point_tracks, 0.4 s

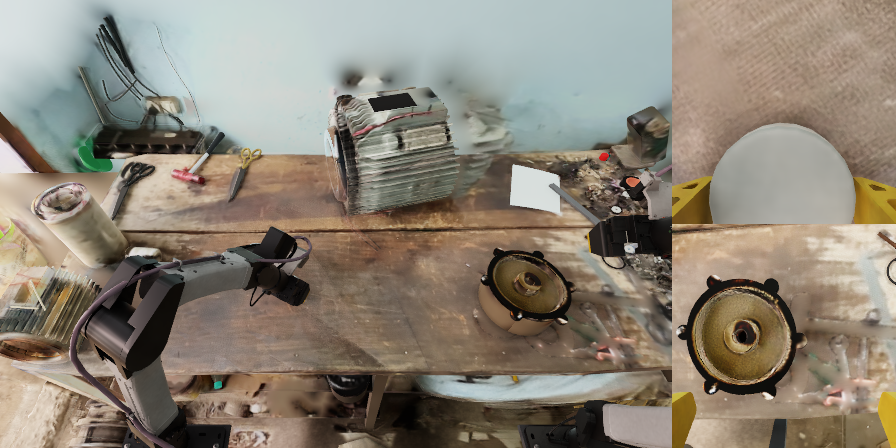R 518 37 633, 1 22 98, 100 3 -2, 94. L -121 163 916, 22 33 92, 86 37 -34, 65. Camera 820, -2 -64 -76
0: (690.2, 231.5, 0.516)
1: (593.2, 243.9, 0.634)
2: (658.0, 245.7, 0.632)
10: (271.2, 278.3, 0.806)
11: (302.9, 294.2, 0.902)
12: (275.9, 280.0, 0.930)

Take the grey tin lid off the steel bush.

0: (690.3, 231.5, 0.516)
1: (593.2, 243.8, 0.634)
2: (658.0, 245.6, 0.632)
10: (270.9, 277.7, 0.803)
11: (307.6, 295.7, 0.894)
12: (271.3, 276.6, 0.933)
